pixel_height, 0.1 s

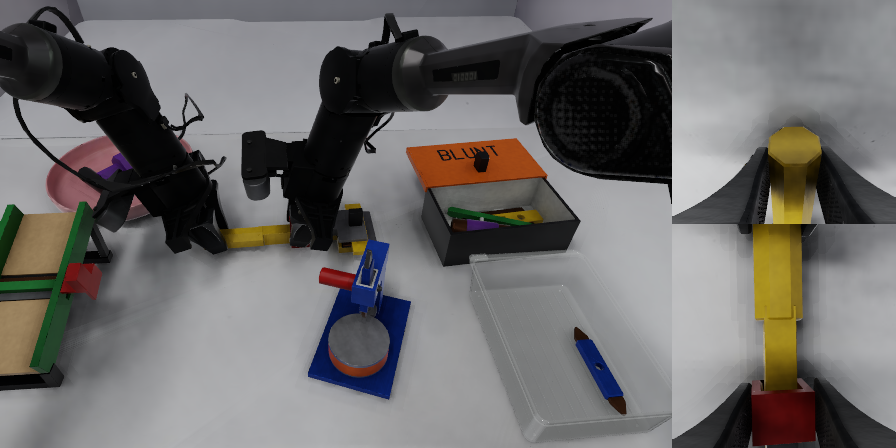R -48 402 436, -32 94 10, -12 -14 98, 32. L -153 408 425, 31 95 4, -11 -1 99, 25. Camera 427, 0 67 74, 100 0 0

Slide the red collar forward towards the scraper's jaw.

R314227024500500499488 L216236019500500500475
